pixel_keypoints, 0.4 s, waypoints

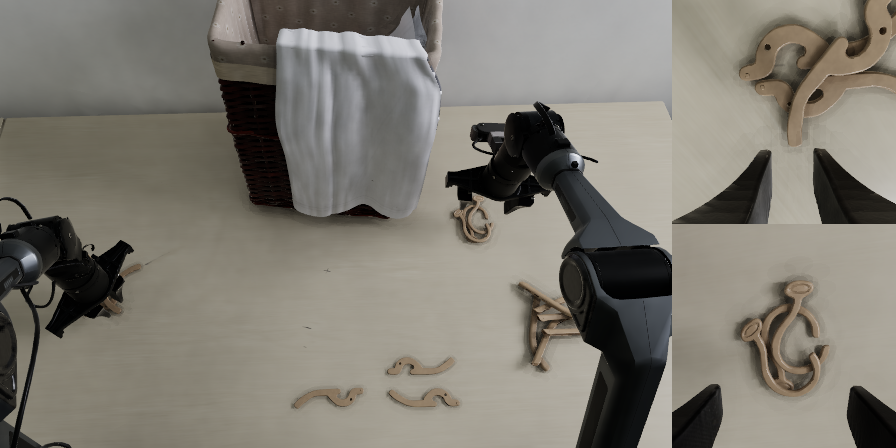R 258 -36 898, -2 42 91, 99 10 -3, 70. L -370 129 846, -1 49 87, 49 -76 43, 23. Camera 855, 1 -48 -88

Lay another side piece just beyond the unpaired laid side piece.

R670416500623465500674473500 L253588540289613535274641539
